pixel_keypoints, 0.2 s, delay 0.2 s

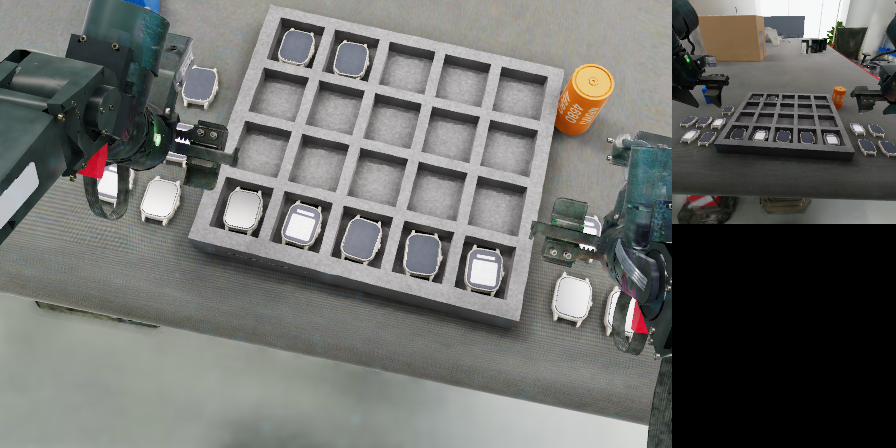R 268 14 742, 13 -13 98, -97 -23 10, 63. L -165 -69 749, 9 5 99, -97 -22 10, 62. Camera 803, 0 -35 -94

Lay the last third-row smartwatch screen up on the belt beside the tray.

R804562483820546485719511486 L291362484288381488383413485
